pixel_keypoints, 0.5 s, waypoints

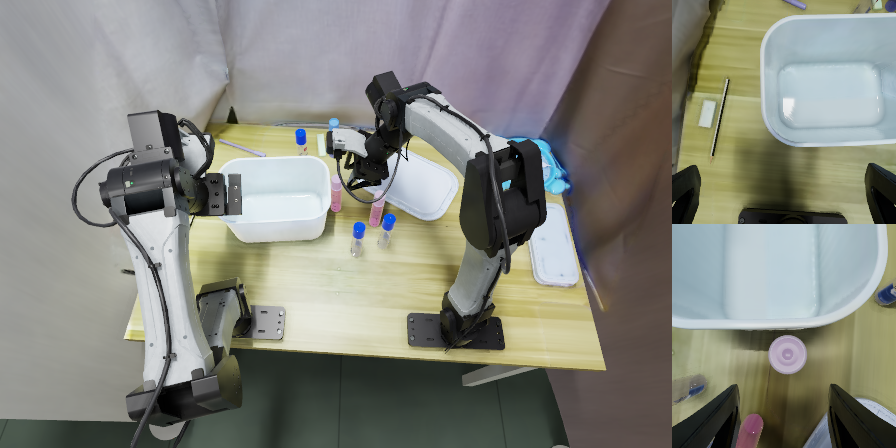R 31 -106 839, -53 44 72, -6 -87 49, 54. L -228 -48 679, -3 -3 100, 100 -3 3, 98. Camera 833, 2 -47 -88

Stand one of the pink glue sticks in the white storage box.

R534397542503460541502424535 L348455500406458500339461500
